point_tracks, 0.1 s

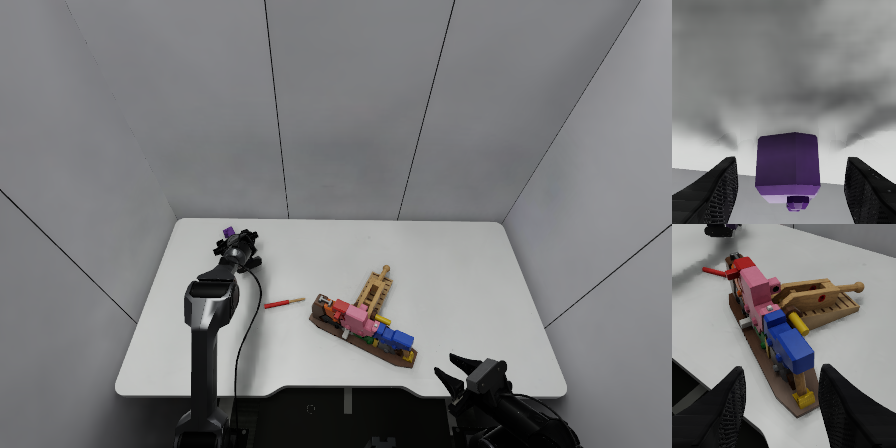R 238 303 737, -56 -27 78, 79 -45 41, 38. L -346 61 1167, -39 -3 92, -85 40 -35, 58. Camera 970, 2 -63 -77
0: (499.7, 404.4, 0.643)
1: (438.2, 374.8, 0.725)
2: (456.2, 357.8, 0.749)
10: (238.3, 244.9, 1.056)
11: (222.4, 246.8, 1.153)
12: (244.5, 237.3, 1.180)

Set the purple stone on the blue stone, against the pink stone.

0: (499.8, 404.3, 0.643)
1: (438.2, 374.8, 0.725)
2: (456.4, 357.6, 0.749)
10: (238.5, 245.2, 1.057)
11: (223.3, 246.9, 1.155)
12: (244.2, 237.8, 1.181)
